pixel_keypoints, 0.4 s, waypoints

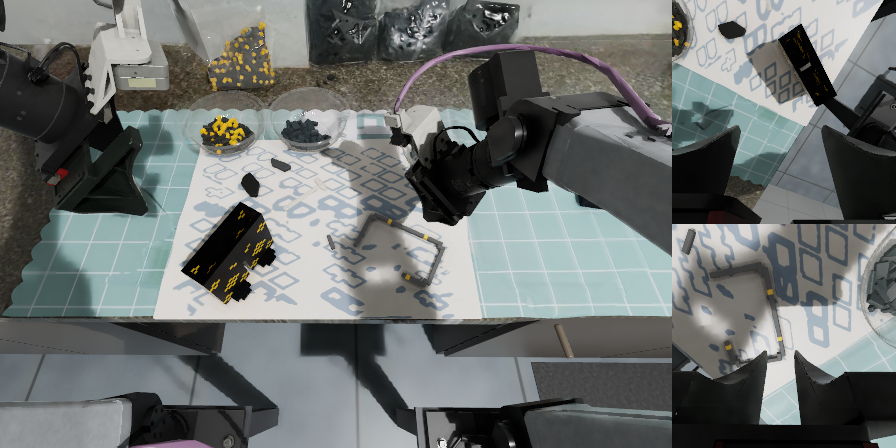R 152 -25 524, -36 14 92, 62 -70 35, 28. L -236 -55 383, 45 24 86, 45 77 -45, 86. Camera 550, -1 -46 -89

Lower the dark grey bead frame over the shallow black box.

R646458549582506528594470536 L130352450285479470265377468
